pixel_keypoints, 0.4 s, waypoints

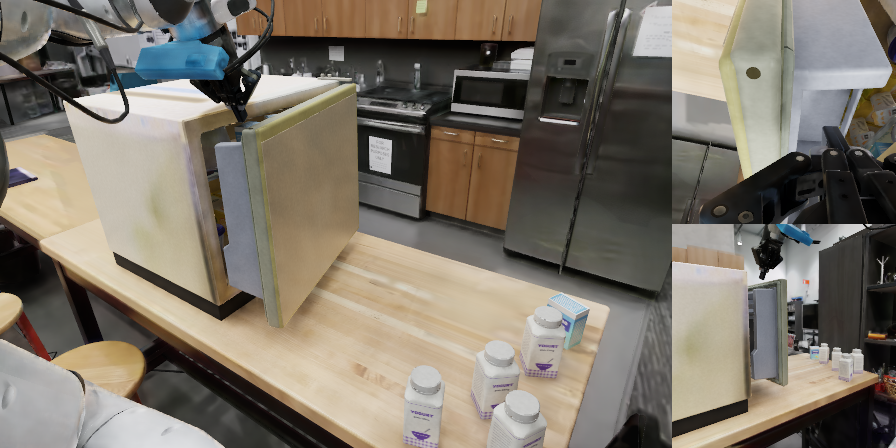R -167 -193 769, 19 59 79, -93 -14 33, 0. Camera 622, -4 -90 -44

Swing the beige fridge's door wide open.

R412265547441348545434347543
